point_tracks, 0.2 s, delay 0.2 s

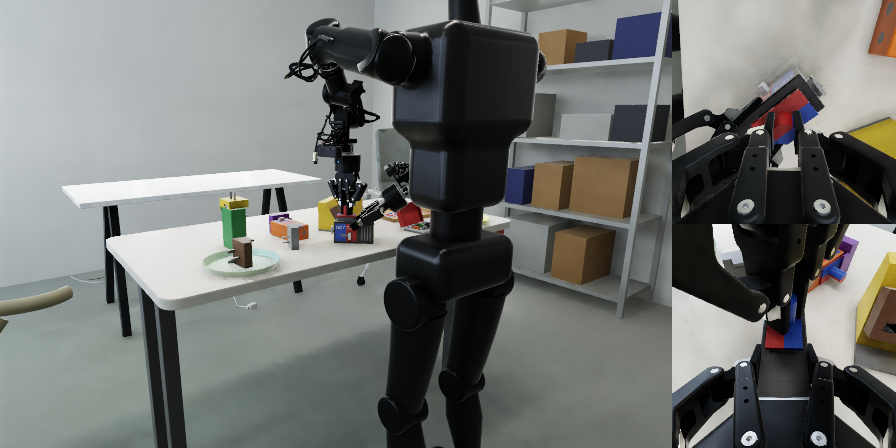R 54 0 1354, -82 54 18, 6 -24 97, 45. L 32 -40 1346, 0 97 23, -73 -16 67, 19. Camera 369, 0 -97 -23
0: (388.9, 201.6, 1.332)
1: (354.1, 226.6, 1.322)
2: (354.5, 221.3, 1.385)
10: (347.2, 169.1, 1.318)
11: (341.9, 209.3, 1.359)
12: (351.9, 211.2, 1.333)

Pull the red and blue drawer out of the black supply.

0: (388.9, 201.6, 1.332)
1: (354.2, 224.7, 1.344)
2: (354.3, 223.1, 1.363)
10: (345.4, 151.5, 1.294)
11: (343.4, 192.9, 1.335)
12: (348.7, 193.8, 1.322)
